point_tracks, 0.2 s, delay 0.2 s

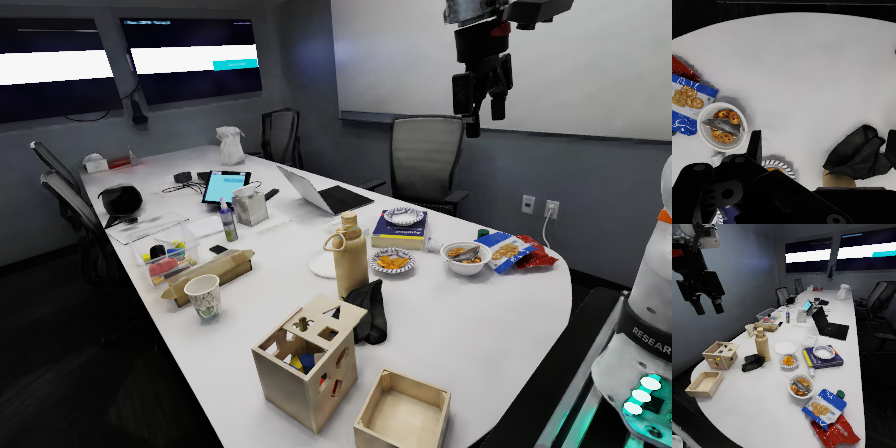R 259 -163 558, 26 86 44, -72 48 -51, 89. Camera 594, -10 -90 -42
0: (482.4, 52.8, 0.506)
1: (501.2, 119.2, 0.586)
2: (470.8, 139.9, 0.531)

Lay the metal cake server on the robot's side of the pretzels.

0: (467.5, 87.1, 0.575)
1: (490.6, 144.6, 0.642)
2: (453.0, 161.9, 0.604)
